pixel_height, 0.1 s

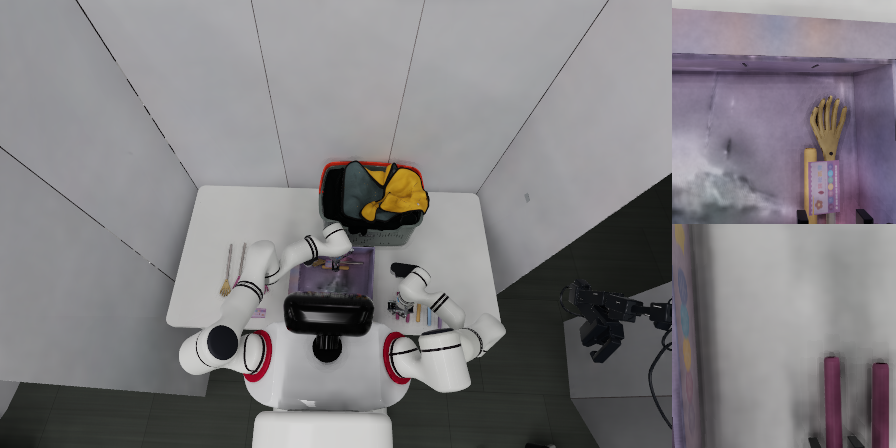R 228 1278 310, 0 100 -1, 99 0 -13, 25. L 7 1225 482, 1 99 16, 4 -16 99, 42. Camera 1292, 0 89 46, 100 0 0

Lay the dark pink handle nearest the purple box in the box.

R398312012500500500501 L335258109500500501501
